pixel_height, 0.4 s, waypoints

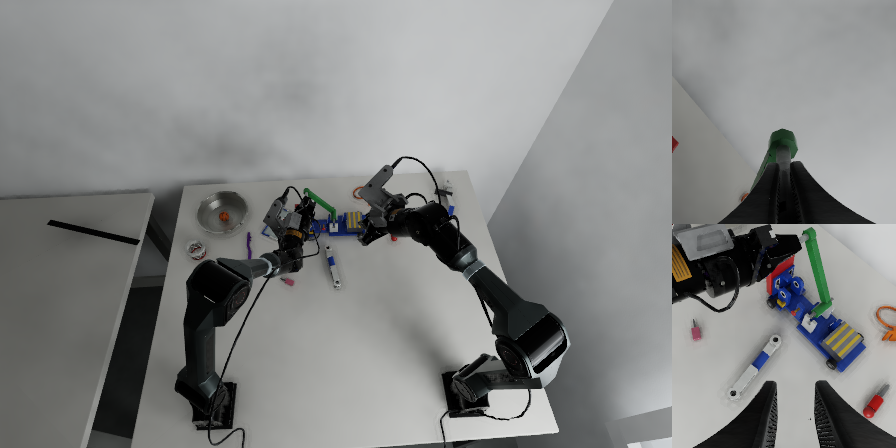R 71 735 514, -43 76 48, 66 -11 75, 24. L -88 861 667, 12 16 98, 46 -88 9, 9. Camera 1029, 0 82 57, 100 1 0

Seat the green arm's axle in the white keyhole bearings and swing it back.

R368221294500501500501 L307205155501501502491
